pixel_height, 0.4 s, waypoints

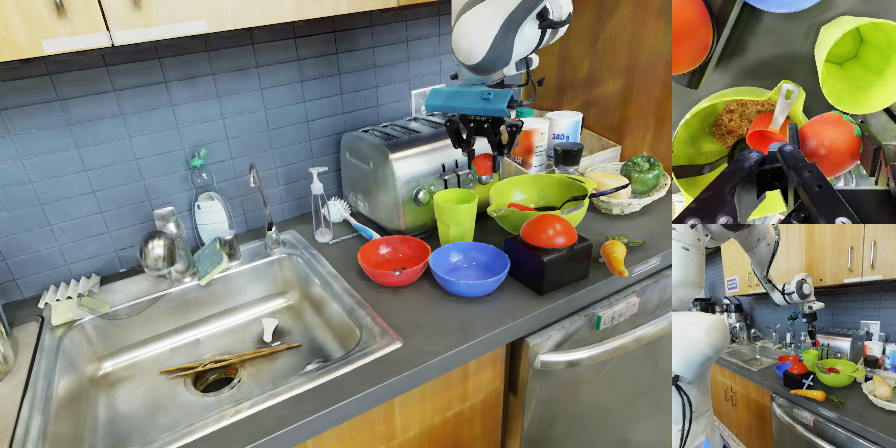R 248 305 826, 9 98 15, -79 -2 61, 44. Camera 481, -5 43 90, 99 12 0

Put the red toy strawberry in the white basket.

R548145177496451495460
